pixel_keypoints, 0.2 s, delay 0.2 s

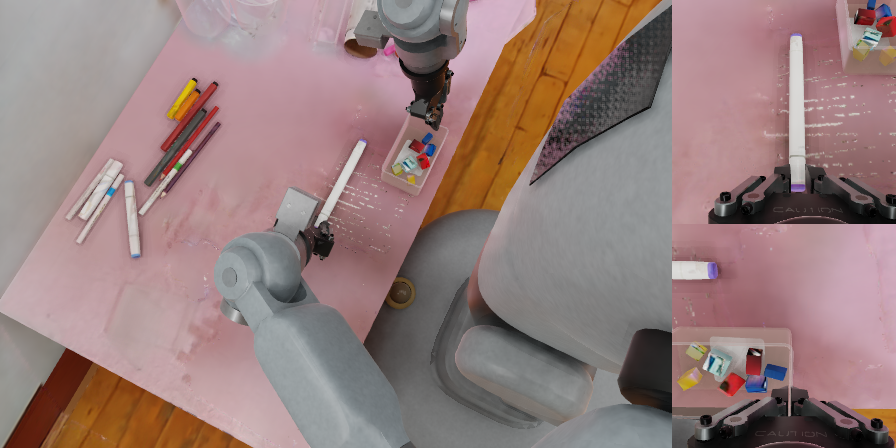R 165 -161 990, 24 37 90, 45 -86 23, 3. L -25 -4 974, 22 -21 95, 89 43 -12, 14. Camera 950, 0 -26 -96

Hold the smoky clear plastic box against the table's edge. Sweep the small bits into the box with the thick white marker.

R592292500593369499604340503 L464521500499507499471485501
